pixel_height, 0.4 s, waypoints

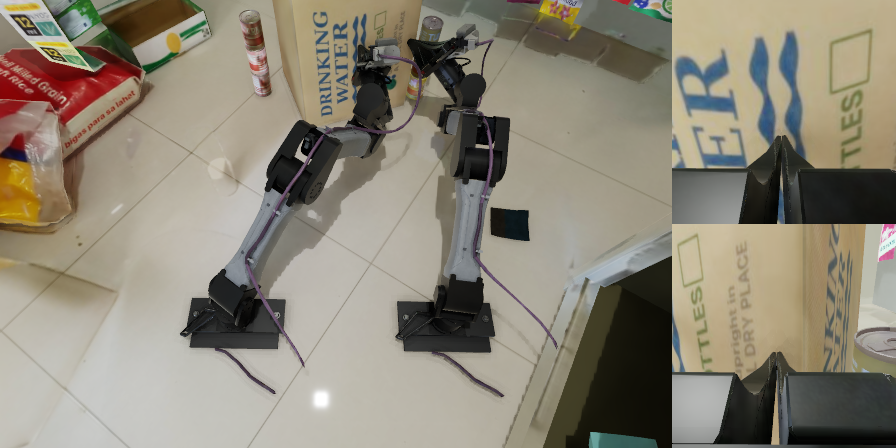R 206 634 835, -64 -46 62, 68 4 73, 0. L 73 619 790, -20 -38 90, 97 5 24, 0. Camera 856, 2 89 45, 100 -2 0

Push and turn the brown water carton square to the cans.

R411046221498501502500 L361052238502498497500
